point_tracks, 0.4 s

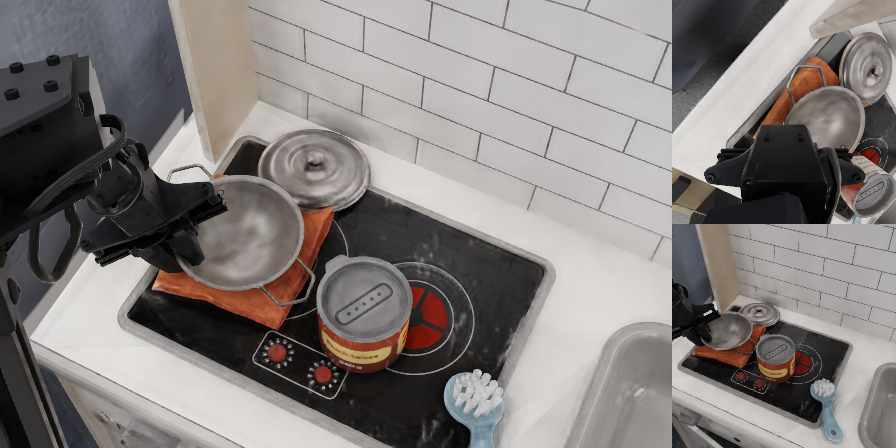R -114 18 726, 29 42 86, 91 -41 -10, 6. Camera 666, 0 -52 -85
0: (97.8, 172.9, 0.623)
1: (162.8, 256.6, 0.728)
2: (194.9, 242.2, 0.725)

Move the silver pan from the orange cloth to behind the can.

0: (126.4, 122.0, 0.578)
1: (195.9, 221.1, 0.680)
2: (222.8, 211.4, 0.678)
